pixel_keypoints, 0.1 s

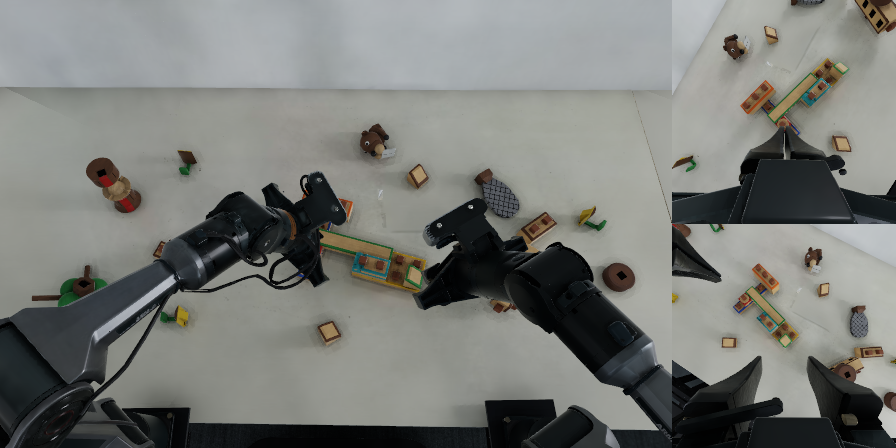R 158 61 678, -22 2 97, 87 -44 21, 55. L -39 19 751, 28 8 96, 48 85 -21, 0. Camera 849, 0 -42 -91

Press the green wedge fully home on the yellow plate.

R619539601578589581607529585 L424558477470551474463535473
